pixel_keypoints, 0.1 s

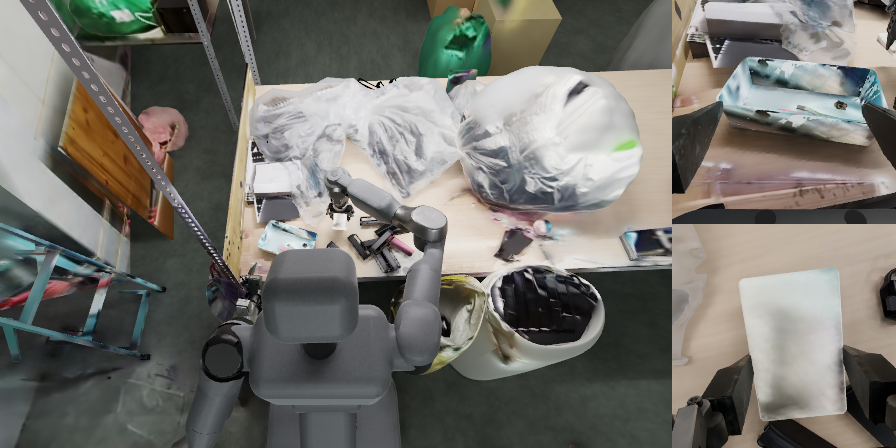R 19 -19 1490, 3 43 90, 99 8 -7, 60. L -247 151 1314, 16 -68 71, 99 12 -11, 88. Camera 1339, -2 -51 -86

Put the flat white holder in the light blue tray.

R502474495498494494507494497 L422602500
